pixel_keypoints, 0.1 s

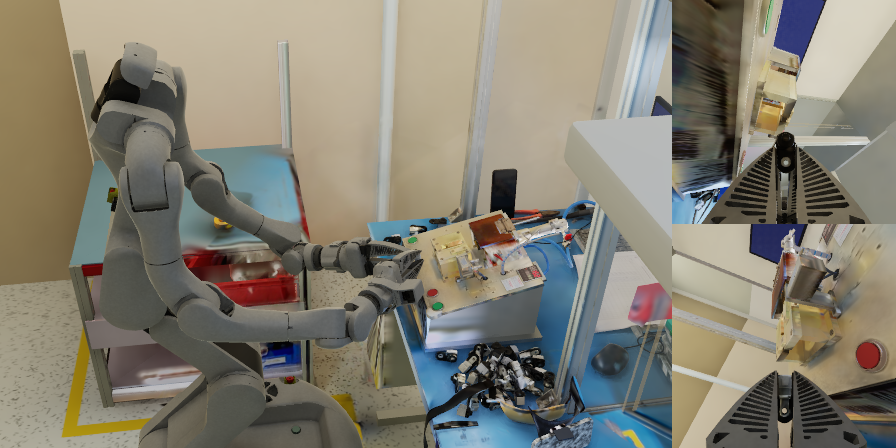R 202 84 1914, 52 -41 75, 25 91 32, 17. L 175 84 1933, 82 -3 -57, -24 -92 -31, 24. Base. Camera 1324, 0 -83 -56

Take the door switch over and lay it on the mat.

R558583500578535499583565502 L529550500568544502570555498 B500500500
